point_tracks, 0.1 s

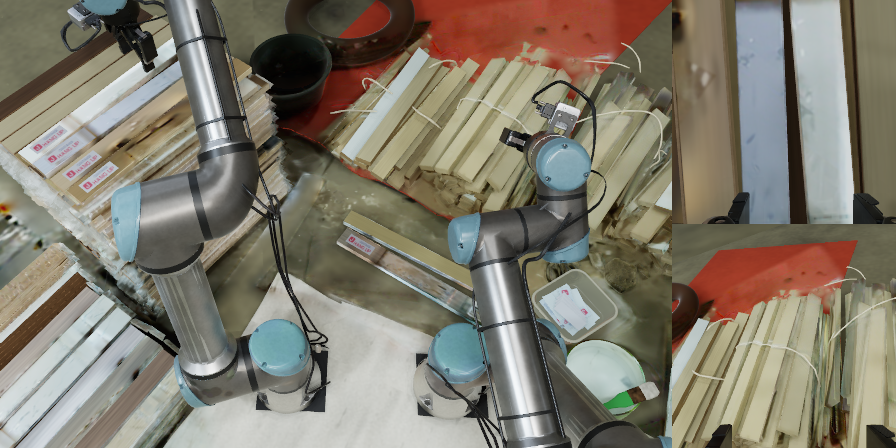R 393 -154 1244, 17 -21 96, 92 37 -8, 88. L -403 -336 1286, 1 52 85, -72 -59 36, 71. Camera 1418, -2 -54 -84
0: (545.2, 151.9, 1.128)
1: (510.0, 135.9, 1.248)
2: (561.9, 155.7, 1.240)
10: (120.3, 11.1, 1.184)
11: (124.6, 47.8, 1.303)
12: (151.8, 69.7, 1.270)

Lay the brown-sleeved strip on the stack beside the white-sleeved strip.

10: (179.7, 16.5, 1.159)
11: (182.8, 45.4, 1.284)
12: (204.7, 75.0, 1.251)
